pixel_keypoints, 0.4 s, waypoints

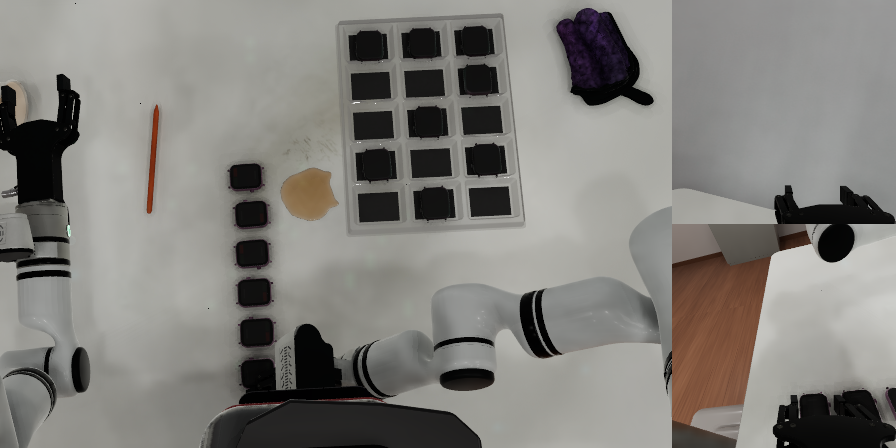R -92 226 983, -64 36 68, -6 -90 42, 45. L -348 -152 952, -13 -96 24, 97 -17 -15, 62. Camera 1033, 0 -23 -97

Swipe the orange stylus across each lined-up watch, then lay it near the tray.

R485750499423829497422740500
